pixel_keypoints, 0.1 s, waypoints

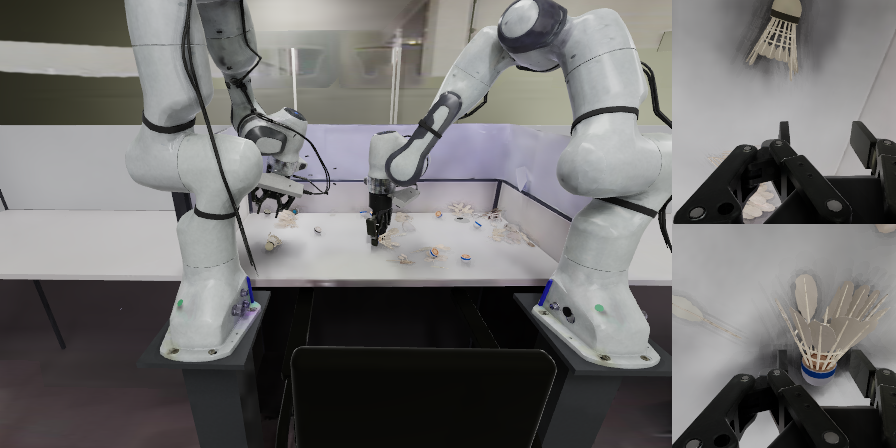R 141 52 1094, 1 92 39, -54 33 -78, 54. L -223 -37 1086, -33 77 56, -94 -22 -25, 54. Camera 483, 0 -92 -39

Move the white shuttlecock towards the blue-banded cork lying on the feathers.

R544471499547516496538528504 L441437501420479499445488501
